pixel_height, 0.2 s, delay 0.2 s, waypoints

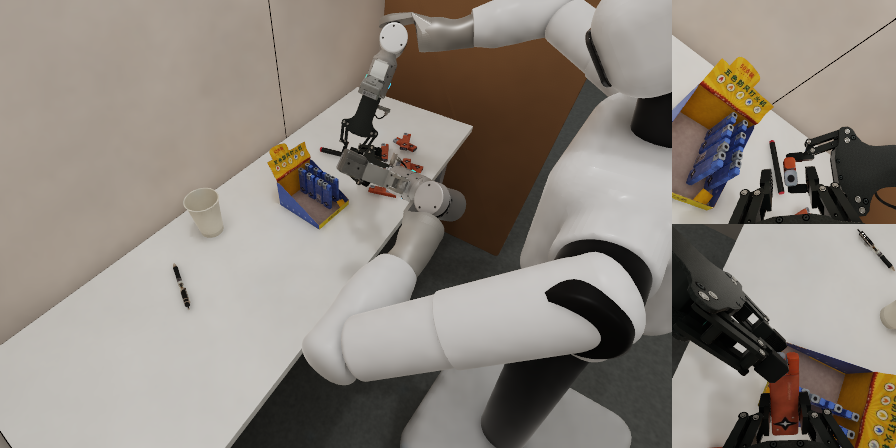R 30 551 736, -36 78 -51, -93 -27 25, 24. L 31 534 689, -58 24 78, 36 -78 50, 31. Camera 750, -1 74 67, 100 1 0

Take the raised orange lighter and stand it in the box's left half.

R351152199500500500476 L350157215500501500469
